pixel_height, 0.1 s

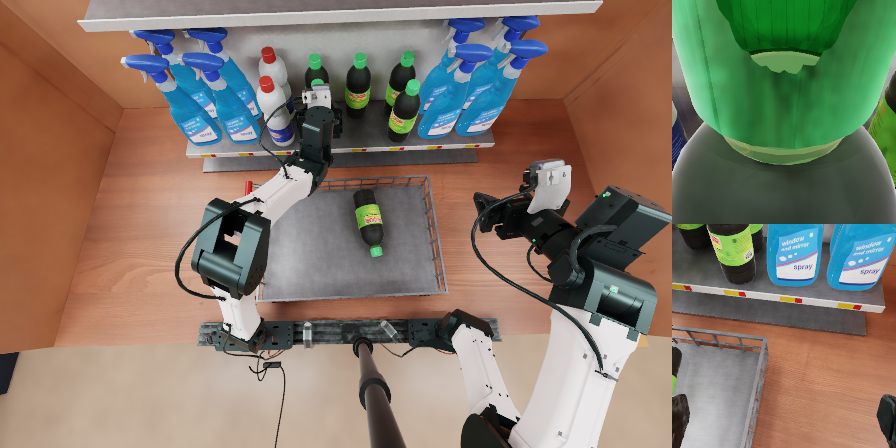R 315 479 209, -14 58 80, 99 0 16, 93. L -49 575 505, -2 25 97, 100 -1 3, 67. Camera 792, -1 95 30, 100 1 0

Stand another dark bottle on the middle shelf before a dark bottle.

R502195313500500500501 L319110208497499501520
